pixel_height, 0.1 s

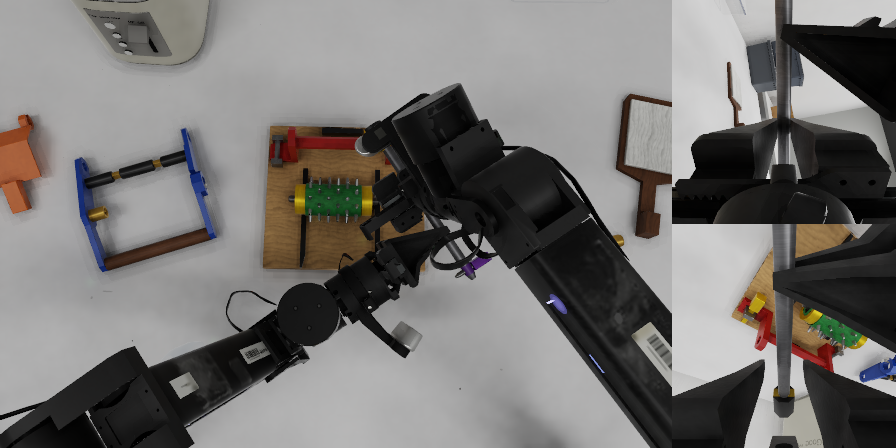R 89 594 198, -17 91 38, -83 8 -55, 33. L 123 615 140, 83 -6 55, 4 -98 -17, 12. Camera 759, 0 97 24, 100 0 0

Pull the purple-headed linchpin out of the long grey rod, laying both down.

R413181174500500500501 L438233143500500500488
